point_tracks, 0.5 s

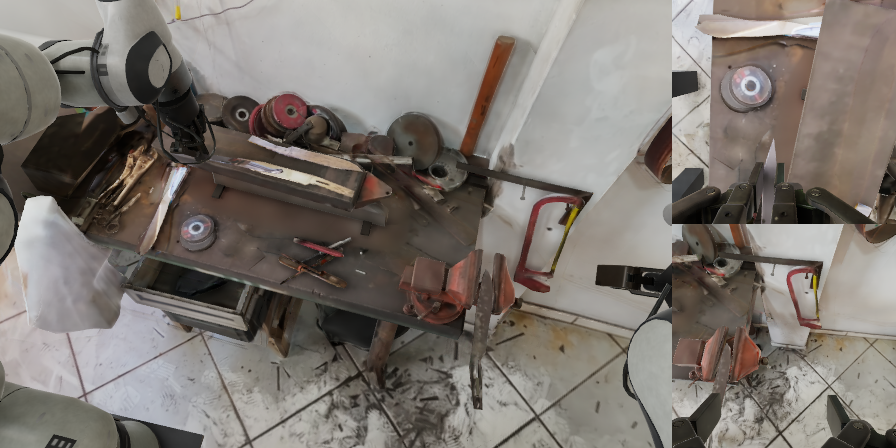R 413 81 619, 9 9 99, 98 15 -11, 88. L -287 -149 955, 9 54 84, 15 -84 52, 14. Camera 957, 0 -54 -84
0: (698.2, 287.9, 0.500)
1: (595.9, 276.7, 0.624)
2: (678.5, 289.9, 0.613)
10: (179.2, 111.5, 0.855)
11: (203.4, 147.6, 0.964)
12: (198.5, 159.7, 0.947)

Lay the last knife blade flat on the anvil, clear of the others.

10: (158.8, 84.8, 0.889)
11: (184.8, 125.6, 0.993)
12: (180.5, 133.3, 0.981)
